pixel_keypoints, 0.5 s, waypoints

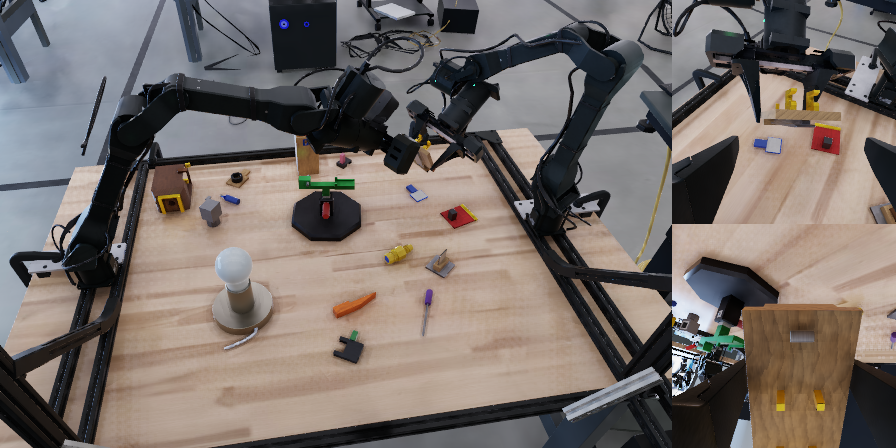R 187 -144 1008, -63 77 6, 72 61 -33, 60. L 117 -157 901, 69 0 73, 62 53 -58, 79. Camera 726, 0 -73 -69

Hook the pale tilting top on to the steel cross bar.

R623334493579391483592405492 L520366500580397498542362502
